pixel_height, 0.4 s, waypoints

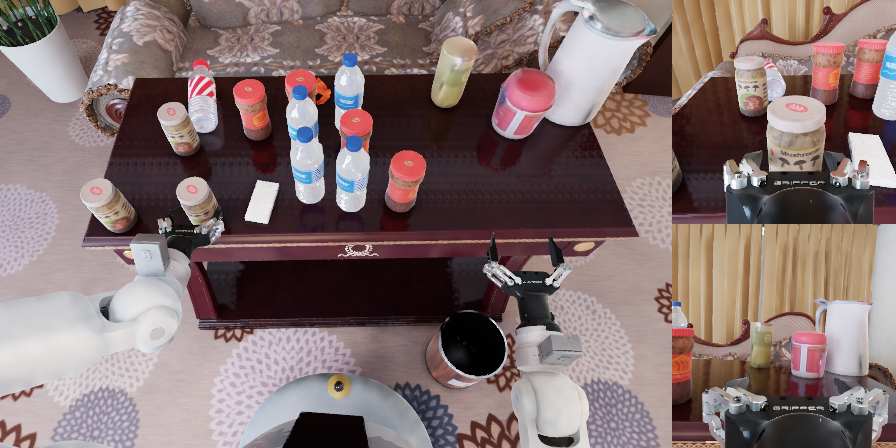R 346 682 367, 5 -2 100, 100 -4 -5, 103. L -277 715 447, 1 43 90, 100 1 -2, 77. Camera 764, 0 87 50, 100 0 0

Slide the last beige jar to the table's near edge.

L187180144501500499506
